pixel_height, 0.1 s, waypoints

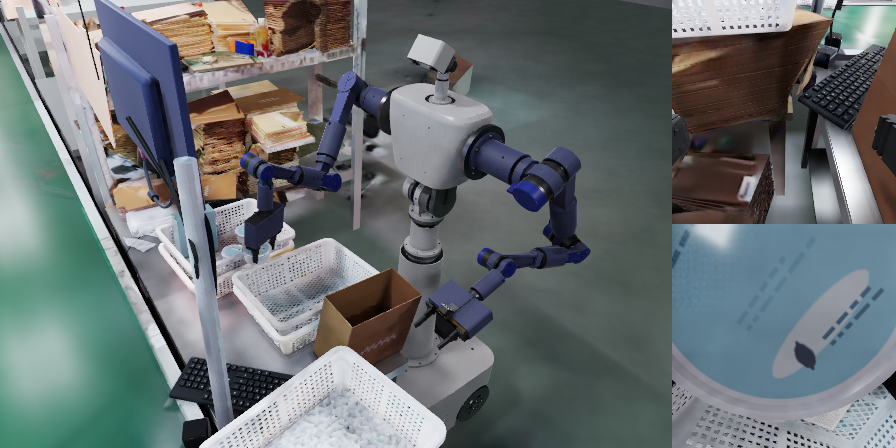R -226 957 1241, -10 100 -1, 48 6 88, 81. L 243 961 902, -79 35 -51, -55 0 84, 82. Camera 1188, 0 56 83, 100 0 0

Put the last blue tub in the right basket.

R239236220500566503483 L430333229500500500500
